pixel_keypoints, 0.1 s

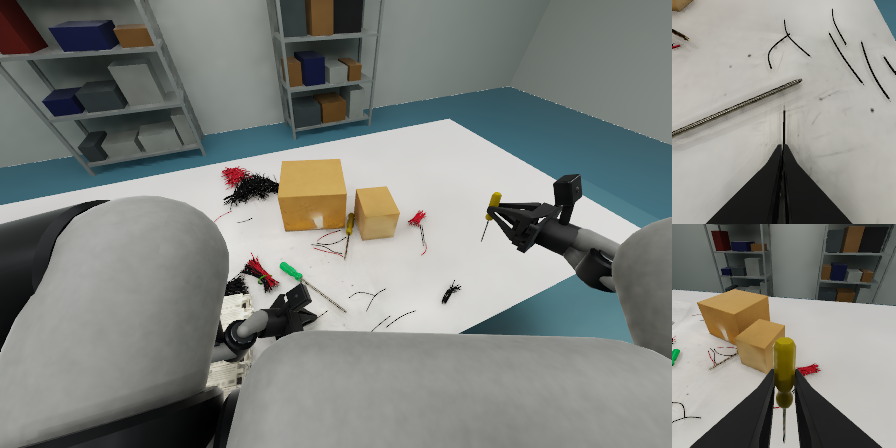R 342 -31 509, -56 -48 68, 82 -40 40, 17. L -58 231 581, 73 18 65, 41 66 -64, 2. Base. Camera 594, 1 -69 -73

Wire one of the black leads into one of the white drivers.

R725521500655481507661476494 L432648500479651490474630508 B500500500
